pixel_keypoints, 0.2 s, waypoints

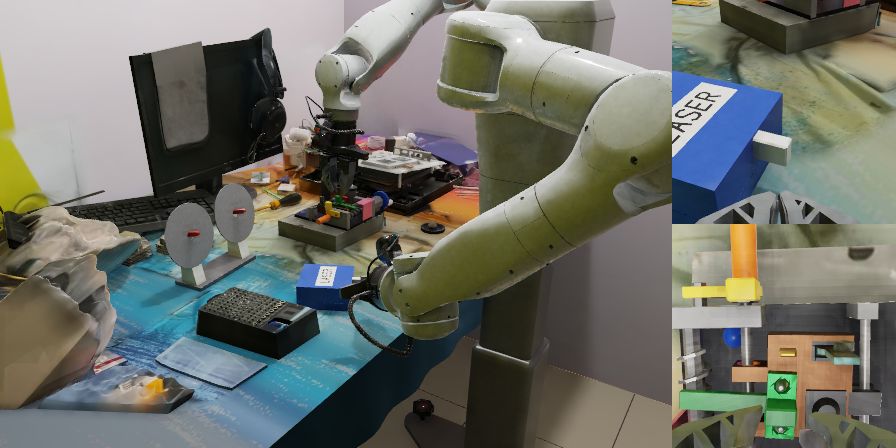R 7 -77 1329, -5 95 31, -75 -24 61, 22. L 59 104 1007, -22 6 97, 97 -9 22, 0. Camera 522, -1 -93 -36

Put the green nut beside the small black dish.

R506377502509459503497454500 L557598499540592499529594500
